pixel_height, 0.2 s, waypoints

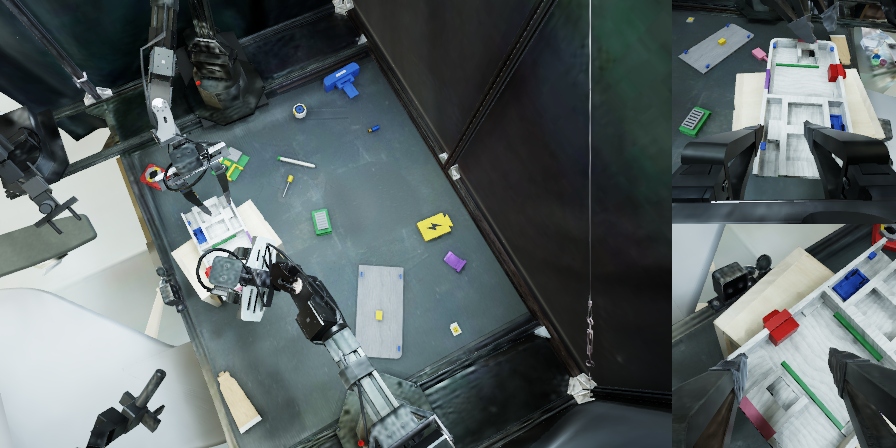R -211 839 164, -76 61 23, 18 -15 97, 48. L -245 851 310, 41 60 -69, -85 -4 -53, 37. Camera 1037, 0 95 30, 100 0 0

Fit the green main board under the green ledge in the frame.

R227277207501535517501 L208176172504475523501
